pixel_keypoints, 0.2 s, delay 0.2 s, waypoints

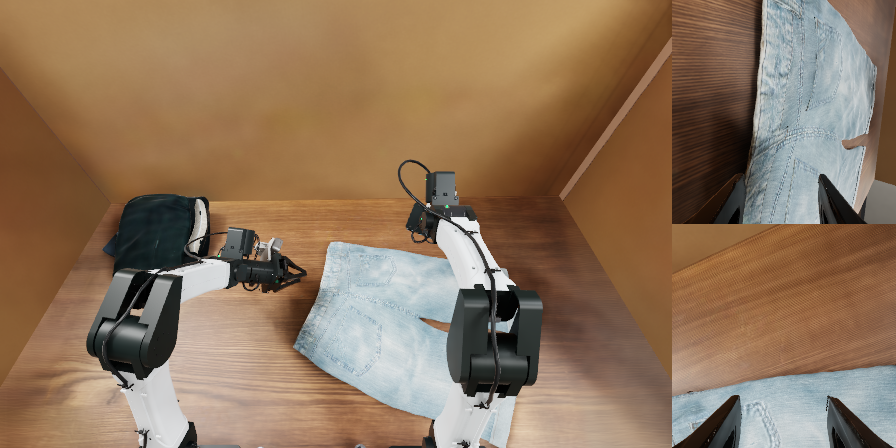R 227 -1 841, 8 2 100, 93 37 -8, 42. L -96 138 865, 83 17 54, 53 -56 -64, 35. Camera 838, -3 -64 -77

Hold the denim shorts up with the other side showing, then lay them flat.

R583506528554506517580507531 L427590447471585487456604476
